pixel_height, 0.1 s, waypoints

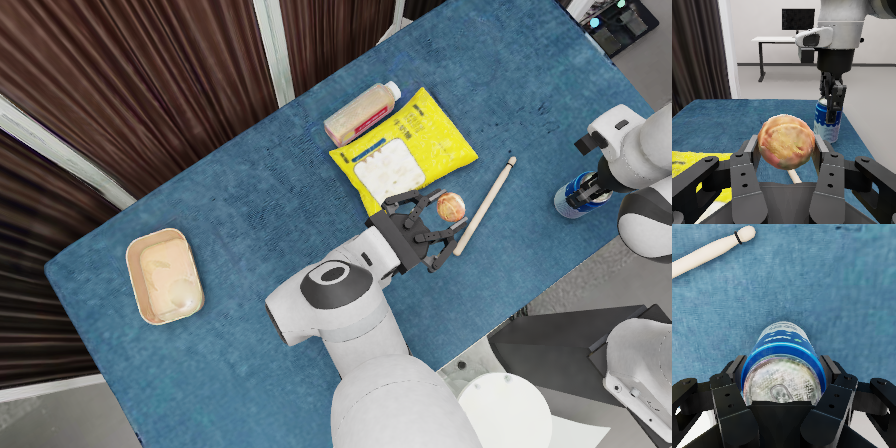R 459 918 259, 0 100 0, 83 0 56, 64. L 178 815 195, 79 26 55, 57 0 -82, 45. Camera 1007, 0 98 21, 100 0 0

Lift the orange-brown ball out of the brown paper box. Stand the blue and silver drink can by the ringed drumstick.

R589189091501500500521 L447211192500501500460
